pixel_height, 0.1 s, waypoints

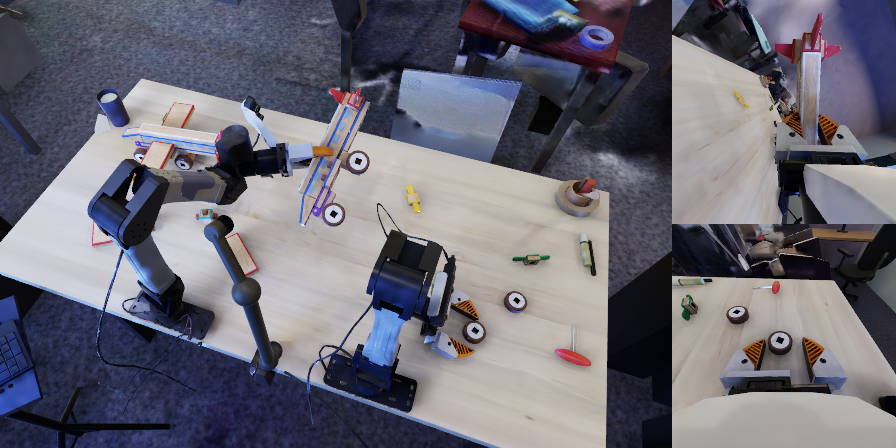R 314 1025 344, 88 36 -32, -33 -5 -94, 77. L -22 780 675, 99 -2 12, 4 -90 -43, 31. Camera 1037, 0 85 53, 100 0 0

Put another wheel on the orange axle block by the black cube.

R471329018506501497501 L326157257500500500469
